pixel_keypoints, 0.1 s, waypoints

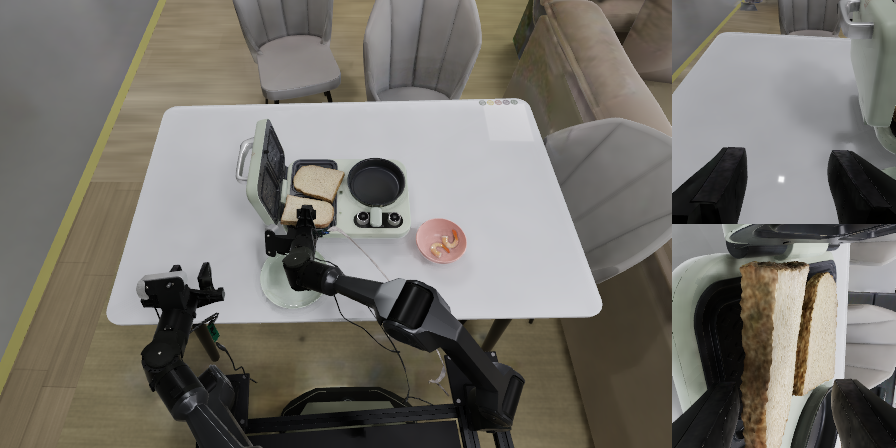R -72 -9 985, 2 -49 87, 5 -87 -49, 49. L -302 98 802, -8 -62 78, 100 -8 4, 43. Camera 957, -2 -50 -87

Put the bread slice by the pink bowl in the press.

R470534466478504463477473460 L343639500371568499344572500
